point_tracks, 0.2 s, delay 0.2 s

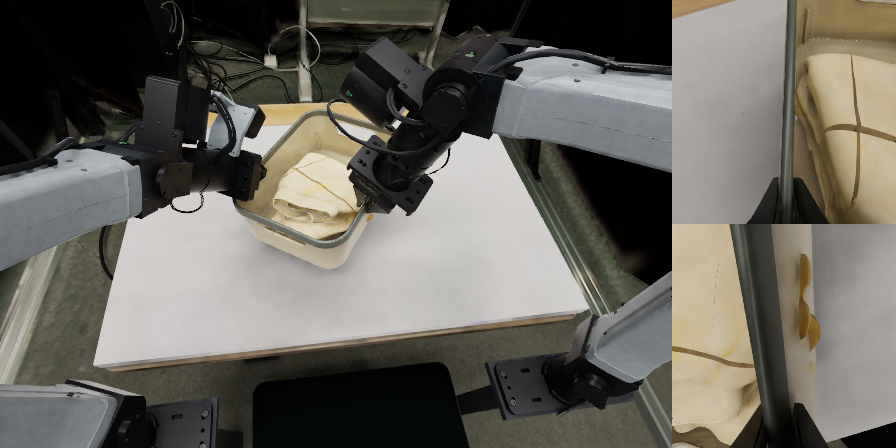R 46 -32 516, -30 39 87, 79 62 0, 13. L -129 -87 570, 37 -13 92, 90 30 -32, 7. Camera 563, 6 -53 -84
0: (404.9, 158.1, 0.411)
1: (358.3, 195.8, 0.516)
2: (375.5, 209.2, 0.516)
10: (205.6, 170.7, 0.460)
11: (264.7, 173.4, 0.566)
12: (251.3, 169.3, 0.575)

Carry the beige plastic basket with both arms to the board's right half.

0: (428.3, 165.5, 0.427)
1: (389.6, 208.8, 0.533)
2: (402.6, 219.7, 0.527)
10: (253.2, 147.4, 0.481)
11: (306.3, 158.6, 0.582)
12: (297.9, 153.1, 0.590)
